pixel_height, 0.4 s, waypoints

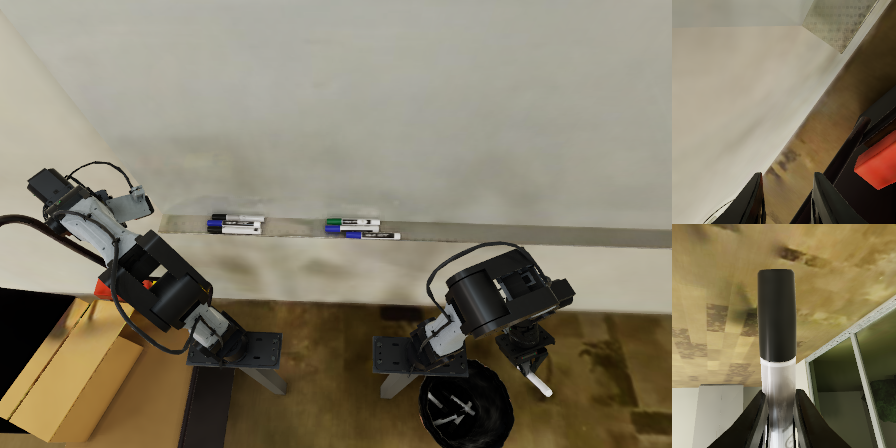R 411 965 142, 25 77 -59, 95 -6 32, 16. L -515 807 444, -24 86 46, 39 51 -76, 28. Camera 965, -1 88 47, 100 1 0

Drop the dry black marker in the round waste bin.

R528375002494502500495 L113218157500500500499
